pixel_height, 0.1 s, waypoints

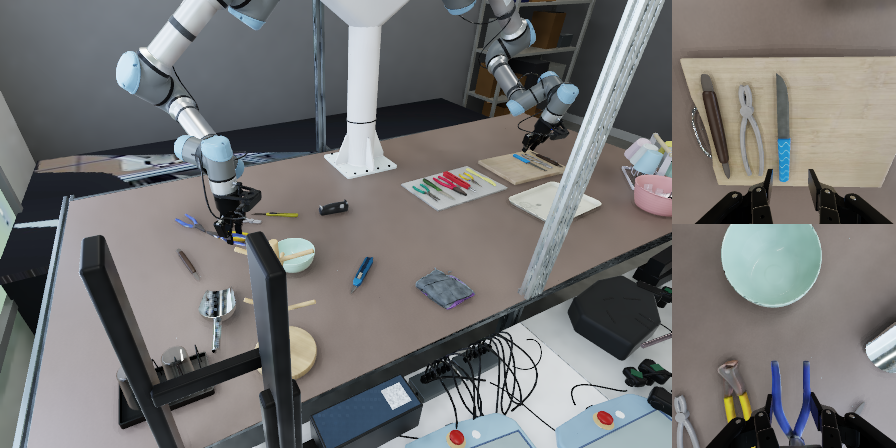R -318 709 972, 0 100 0, -33 0 -94, 50. L 894 703 1658, -13 94 31, -93 0 -38, 46. Camera 789, 0 56 83, 100 0 0

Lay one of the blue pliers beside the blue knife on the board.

R236235085500501501460 L529148090500499500500
